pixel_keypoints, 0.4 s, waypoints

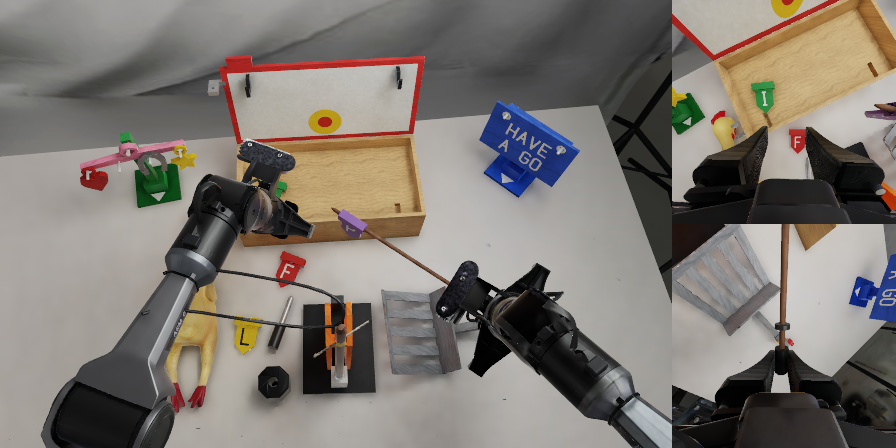R 237 134 750, 17 13 98, 55 -84 2, 14. L -100 -18 826, 14 2 99, 92 36 -14, 46. Camera 899, 0 -43 -90

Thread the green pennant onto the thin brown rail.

R676644500659646500666629500 L404457546446474540407456539
